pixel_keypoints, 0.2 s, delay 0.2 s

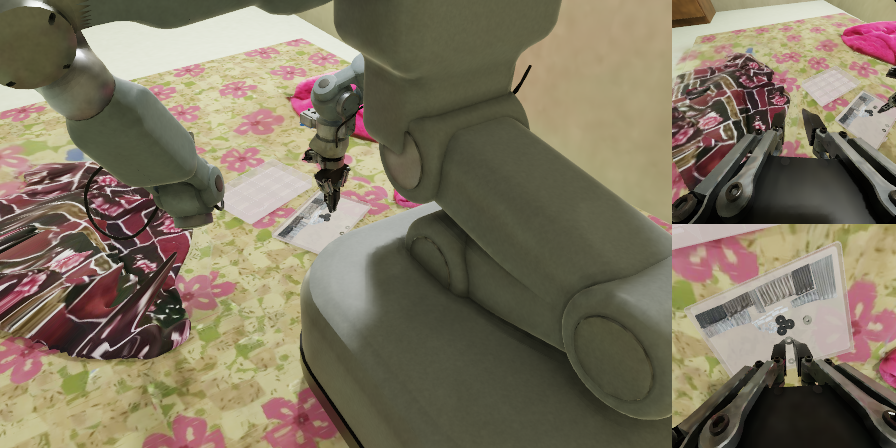R -9 -39 1461, 0 81 59, 73 -40 55, 11. L -292 -65 1163, -25 -3 97, 96 -16 24, 24. Camera 883, 0 -80 -60

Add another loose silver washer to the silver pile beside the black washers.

R497407517495471518501466516 L354449500365449501340454499
